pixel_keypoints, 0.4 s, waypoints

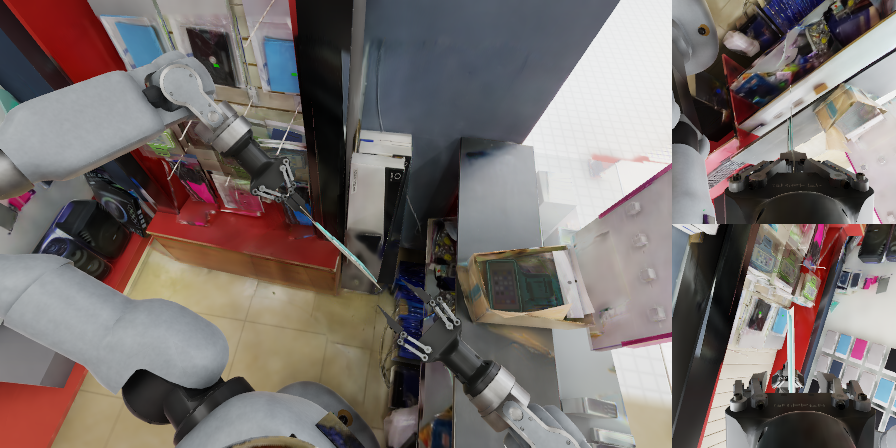R 104 129 597, -67 -62 40, -70 71 -9, 60. L -55 -19 650, 65 67 36, 70 -71 8, 2. Camera 858, 0 -51 -86

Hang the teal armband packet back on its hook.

R618694488579591489548640489 L427418500475482500469491500
